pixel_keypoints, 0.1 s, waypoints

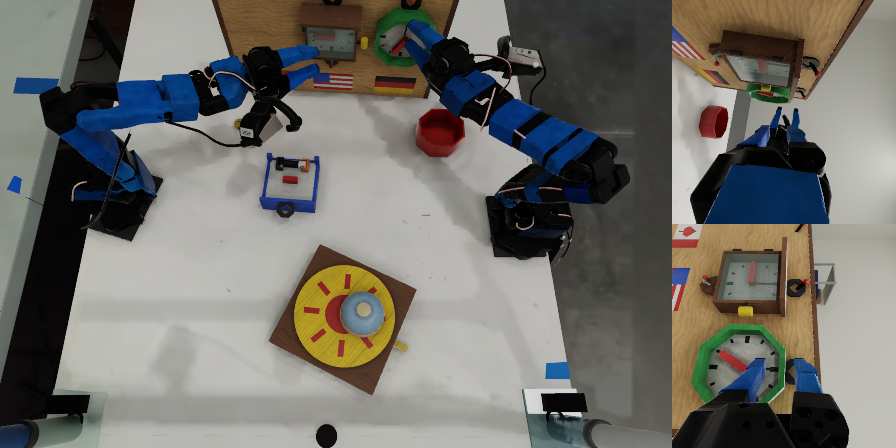R 110 -263 565, -62 -72 31, -2 -38 -92, 23. L -36 -228 558, 91 -36 20, 0 -50 -87, 18. Camera 623, 0 -37 -93

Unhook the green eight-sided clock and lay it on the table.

R641295493576233491581198498 L373320489459272502462316497
